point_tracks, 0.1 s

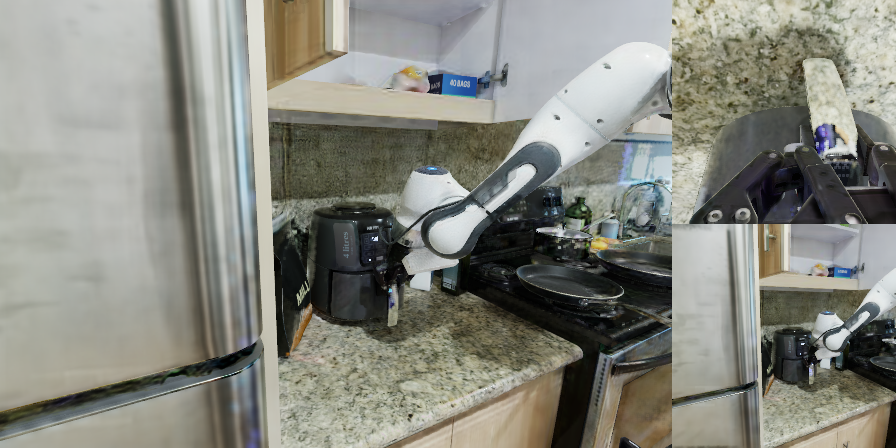R 145 176 829, -15 85 50, -91 8 -41, 32. Camera 487, 0 -98 -22
0: (402.2, 254.0, 0.769)
1: (398.4, 288.4, 0.840)
2: (382.2, 291.6, 0.819)

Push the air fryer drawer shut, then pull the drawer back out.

0: (397.6, 250.2, 0.783)
1: (389.7, 285.3, 0.847)
2: (383.5, 286.6, 0.839)
